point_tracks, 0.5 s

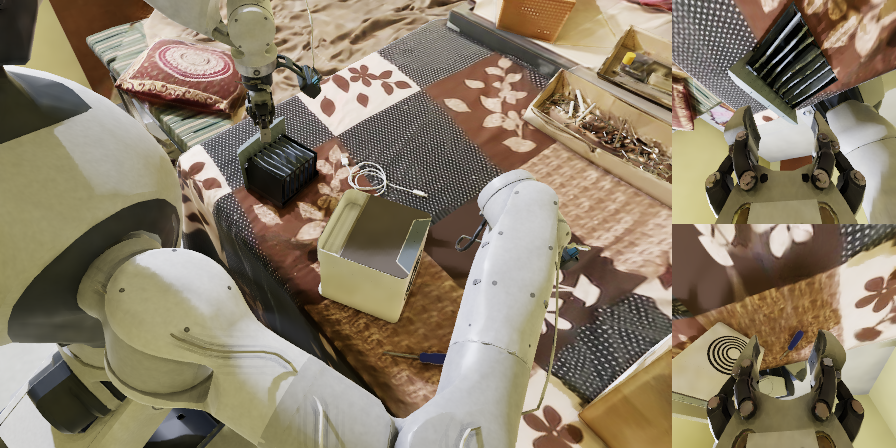R 257 129 803, 12 56 82, 33 76 -56, 70. L -149 -199 1007, -2 61 80, 21 78 -59, 74. Camera 839, 0 -60 -80
0: (504.3, 267.4, 0.705)
1: (478.9, 280.2, 0.828)
2: (506.5, 326.6, 0.778)
10: (257.4, 78.5, 0.912)
11: (266.9, 143.0, 0.980)
12: (261.2, 112.8, 1.035)

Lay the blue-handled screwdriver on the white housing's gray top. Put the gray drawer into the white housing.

0: (476.8, 296.2, 0.699)
1: (456.5, 308.7, 0.819)
2: (473.7, 350.6, 0.776)
10: (253.4, 77.2, 0.911)
11: (268.0, 138.8, 0.985)
12: (256.0, 113.1, 1.031)
